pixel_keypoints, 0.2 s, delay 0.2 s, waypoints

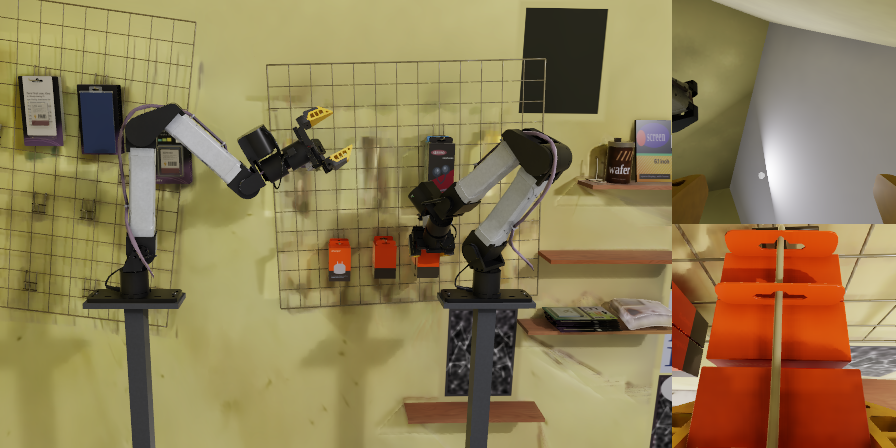R 245 76 1667, -4 49 87, 100 -2 5, 55. L 4 -210 1429, 87 -49 0, -49 -87 10, 86. Camera 667, 1 -98 -21

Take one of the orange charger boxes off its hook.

R598508500579540501603539501 L456401500490331500514394500
